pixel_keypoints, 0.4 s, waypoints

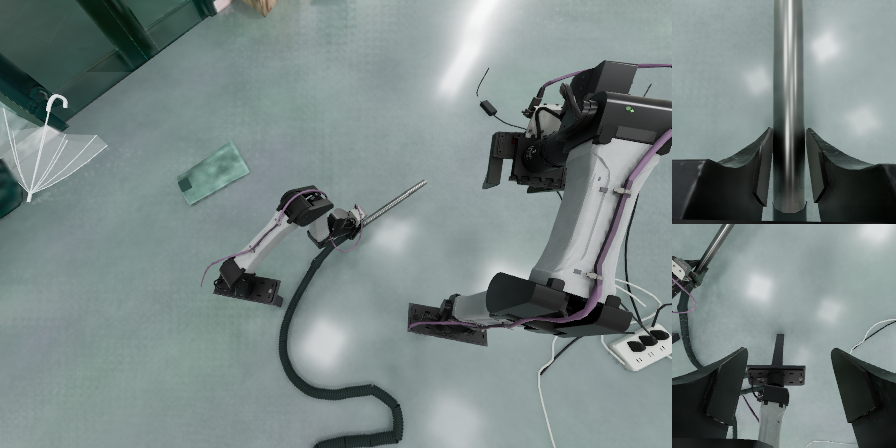R 379 -86 532, 15 0 99, 98 13 -15, 87. L 101 13 1089, 75 -23 62, 54 75 -38, 34. Camera 1105, -10 -44 -89

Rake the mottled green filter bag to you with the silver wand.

R710425500 L493505509513494518510490505
